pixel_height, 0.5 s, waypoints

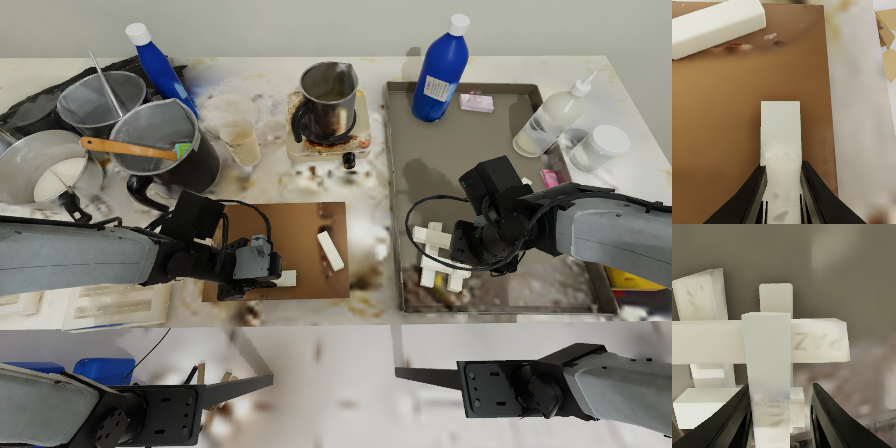R 252 540 187, 7 99 15, 96 -2 -28, 38. L -126 574 152, 64 77 1, 5 -2 -100, 22. Camera 599, 0 91 42, 100 0 0

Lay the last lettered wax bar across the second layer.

R498218104512519498517 L304257111501468500478
